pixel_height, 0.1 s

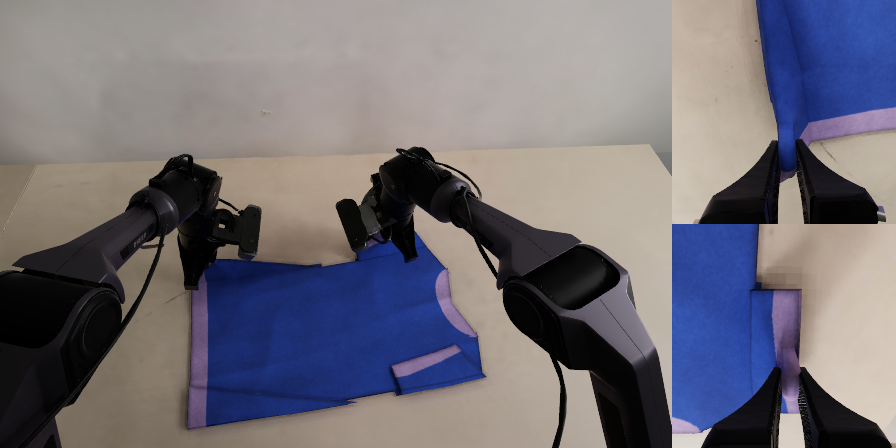R 96 654 479, 0 96 27, -32 -26 91, 12. L -229 642 411, -18 98 12, -1 12 -99, 12. Camera 704, 0 80 60, 100 0 0

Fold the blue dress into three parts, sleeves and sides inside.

R393233077509509501497 L203266080515487506497
